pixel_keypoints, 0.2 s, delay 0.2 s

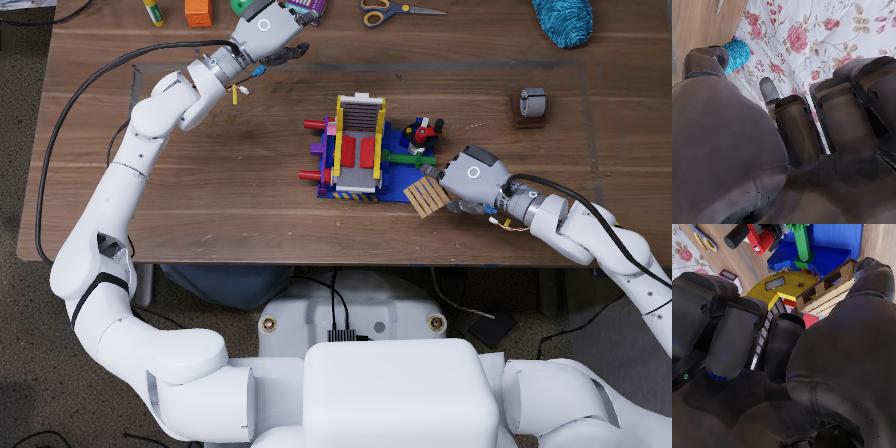R 201 -68 1165, -9 -3 100, 57 82 8, 63, tips -64 -133 232, -64 -208 232, -25 -142 130, -7 -151 124, 12 -154 121. L -51 -359 1174, 36 -32 88, 39 -80 -45, 36, tips -55 142 227, -56 188 228, -20 146 129, -1 148 123, 18 153 118. Camera 1279, 0 -29 -96

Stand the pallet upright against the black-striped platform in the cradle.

R597433487581407487595429486 L445222500479193499466239501t500501500i500499500
